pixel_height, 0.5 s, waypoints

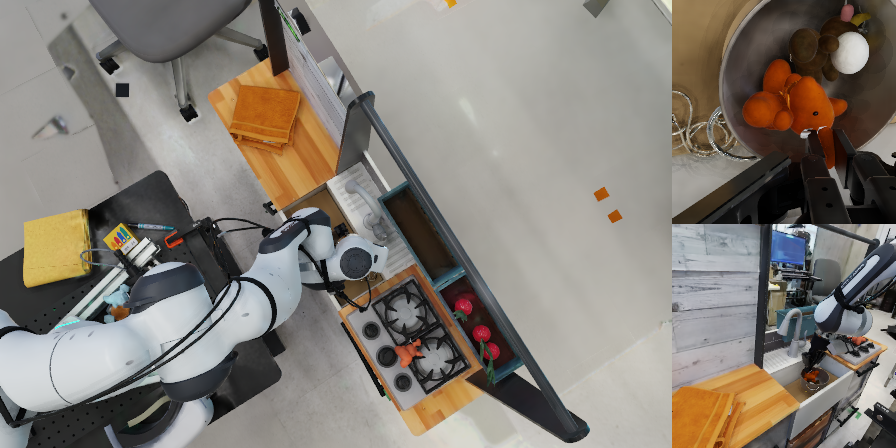R 54 1337 97, -1 98 20, -49 -18 85, 14. Camera 1308, 1 99 11, 100 -1 0

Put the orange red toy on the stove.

R350250074500500500486
